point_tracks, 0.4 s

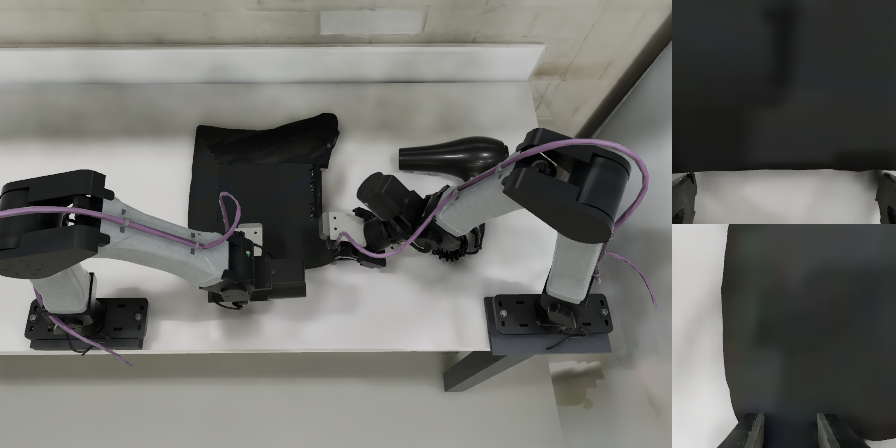R 2 52 994, -70 33 64, -6 -91 40, 19. L -156 102 965, -7 8 99, 100 -4 7, 80. Camera 942, 2 -41 -91
0: (385.9, 231.2, 0.917)
1: (337.9, 261.3, 0.986)
2: (336.6, 241.8, 1.002)
10: (243.3, 281.9, 0.846)
11: (277.9, 278.4, 0.969)
12: (222.5, 281.2, 0.962)

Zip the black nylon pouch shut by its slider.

0: (386.7, 233.0, 0.912)
1: (337.9, 259.7, 0.983)
2: (337.1, 248.7, 0.992)
10: (243.5, 281.4, 0.846)
11: (278.3, 277.5, 0.969)
12: (222.5, 280.4, 0.962)
